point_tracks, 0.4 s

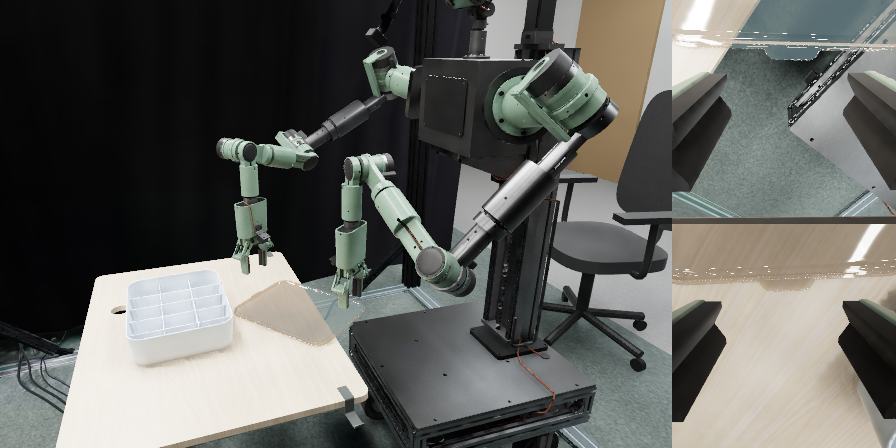R -233 122 1372, 0 94 33, -58 27 -77, 56. L 36 187 1196, 0 94 35, 52 -30 80, 55. Base. Camera 677, 0 -94 -34
0: (252.2, 227.3, 1.332)
1: (263.8, 262.3, 1.402)
2: (245.0, 271.3, 1.343)
10: (351.2, 254.7, 1.154)
11: (357.9, 292.6, 1.226)
12: (343.0, 305.3, 1.166)
base: (0.000, 0.000, 0.000)

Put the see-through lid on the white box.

0: (252.9, 228.9, 1.331)
1: (264.9, 263.4, 1.402)
2: (245.8, 273.1, 1.342)
10: (351.0, 254.9, 1.158)
11: (358.1, 292.5, 1.231)
12: (342.3, 305.4, 1.169)
